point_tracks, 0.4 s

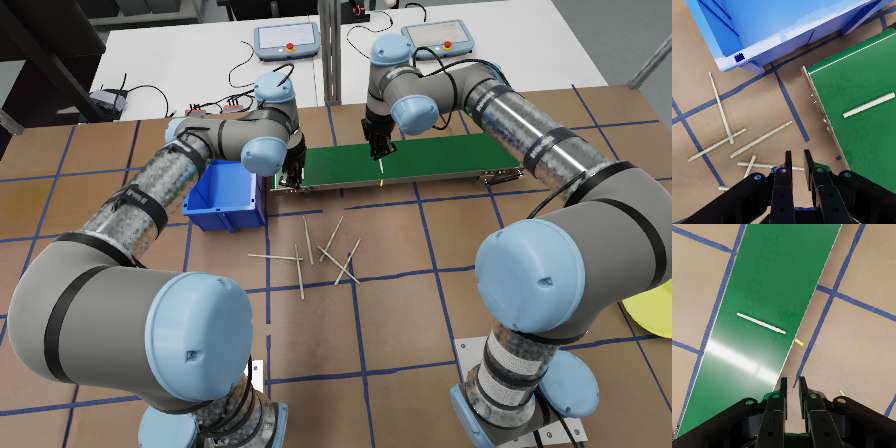R 110 -192 933, 2 47 88, 48 77 -42, 15. L -107 -112 918, 1 46 89, 31 -84 44, 16. Camera 946, -2 -46 -89
0: (380.2, 122.5, 0.827)
1: (372.6, 150.1, 0.940)
2: (379.2, 158.7, 0.926)
10: (290.6, 153.9, 0.811)
11: (298.9, 177.4, 0.926)
12: (294.1, 187.9, 0.910)

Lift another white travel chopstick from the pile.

0: (378.5, 123.4, 0.780)
1: (373.2, 151.7, 0.894)
2: (375.2, 162.0, 0.878)
10: (288.6, 161.4, 0.770)
11: (294.8, 184.9, 0.884)
12: (295.2, 196.5, 0.867)
